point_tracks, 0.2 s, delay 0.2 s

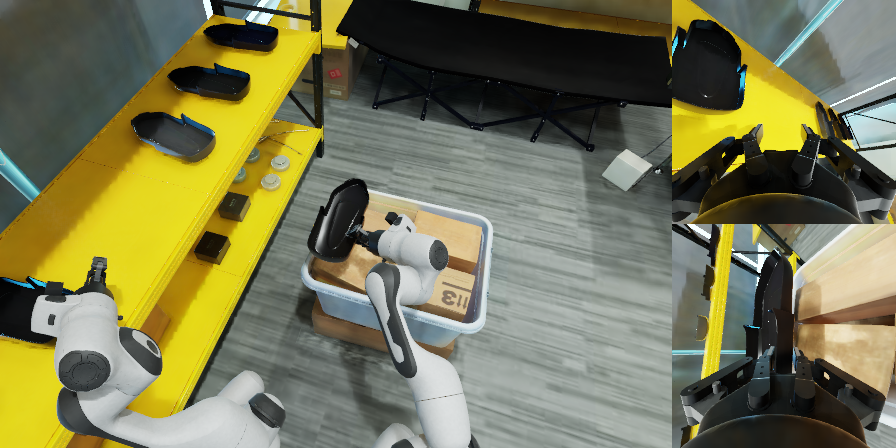R 58 41 1212, -56 -10 82, 63 60 50, 28. L -529 115 884, -45 -34 83, 33 -92 -20, 59. Camera 1715, 0 -57 -82
0: (381.4, 243.3, 1.113)
1: (350.6, 233.1, 1.200)
2: (360.1, 242.3, 1.224)
10: (92.2, 303.4, 0.785)
11: (98.9, 259.9, 0.876)
12: (91.4, 292.2, 0.892)

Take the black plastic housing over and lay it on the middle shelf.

0: (413.6, 246.9, 1.055)
1: (377.1, 242.2, 1.137)
2: (381.0, 245.6, 1.149)
10: (140.6, 272.2, 0.830)
11: (159.4, 230.2, 0.924)
12: (147.9, 257.7, 0.948)
